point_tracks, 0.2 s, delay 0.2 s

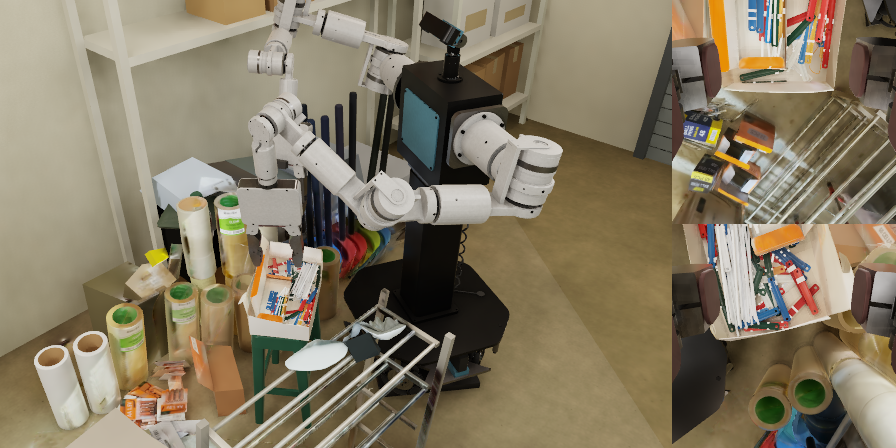R -169 -44 1969, -8 94 34, -94 -18 28, 101. L -161 100 1741, 1 71 71, 100 5 -7, 101. Camera 1756, 0 -83 -56
0: (284.1, 173.0, 1.928)
1: (299.8, 213.5, 1.952)
2: (264.4, 206.6, 1.985)
10: (274.5, 229.8, 1.656)
11: (299.8, 261.3, 1.737)
12: (256.4, 258.9, 1.745)

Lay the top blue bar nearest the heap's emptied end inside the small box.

done
